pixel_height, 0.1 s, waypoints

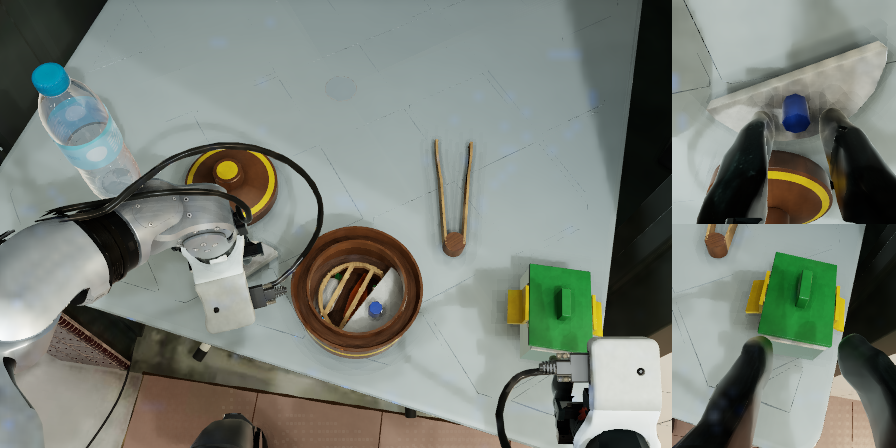R 233 566 124, 12 62 78, 99 -14 -4, 34. L -124 650 266, -2 99 16, -97 2 -25, 25. Camera 681, 0 90 44, 100 0 0

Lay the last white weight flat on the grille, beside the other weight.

R583368115500500500501 L232264024499499500497
